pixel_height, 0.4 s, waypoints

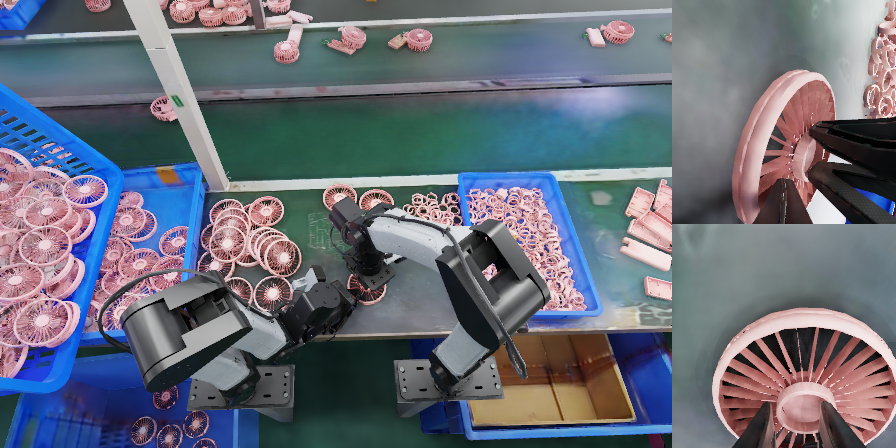R 51 796 333, -1 100 1, 61 1 -79, 22. L 27 805 302, 61 55 57, 42 -84 36, 0. Camera 825, -2 86 52, 100 2 0

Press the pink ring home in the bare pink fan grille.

R366280027498499499499 L354297012497500504500
